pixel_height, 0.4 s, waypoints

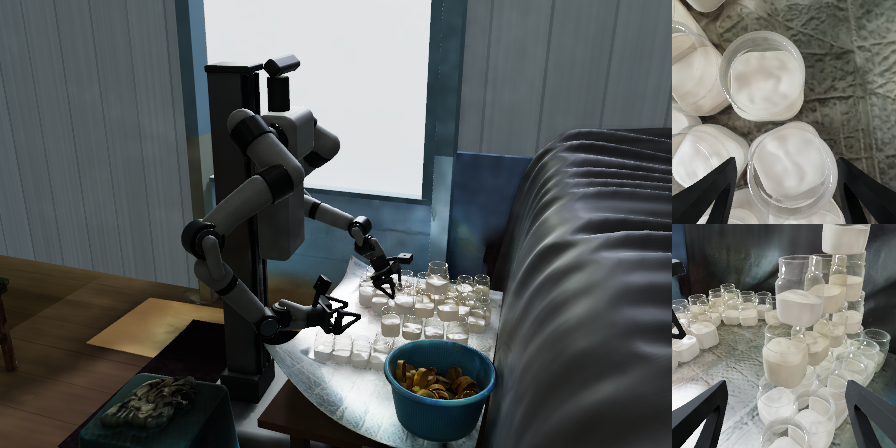R 40 797 1496, 91 8 41, 41 0 -91, 75. L 196 903 1829, 48 85 -21, -40 0 -92, 63. Base. Camera 978, 0 34 94, 100 0 0

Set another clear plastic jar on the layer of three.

R351311181500500500501 L396292075500500500495 B500500500
